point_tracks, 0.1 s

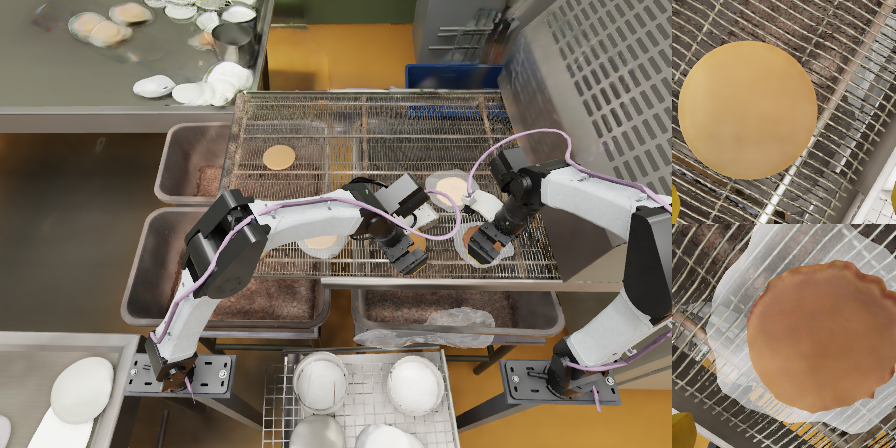R 343 38 895, -5 47 88, 72 -60 36, 92. L 142 46 889, 41 31 86, 51 71 -49, 93. Camera 845, -2 -52 -85
0: (515.2, 214.5, 0.789)
1: (476.5, 257.3, 0.875)
2: (506.0, 226.1, 0.915)
10: (384.2, 228.8, 0.785)
11: (416.5, 264.7, 0.861)
12: (386.3, 226.9, 0.916)

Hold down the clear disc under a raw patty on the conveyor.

0: (514.6, 210.7, 0.787)
1: (475.0, 253.5, 0.873)
2: (503.0, 220.7, 0.915)
10: (388.4, 223.4, 0.790)
11: (419.6, 257.3, 0.870)
12: (388.5, 219.6, 0.921)
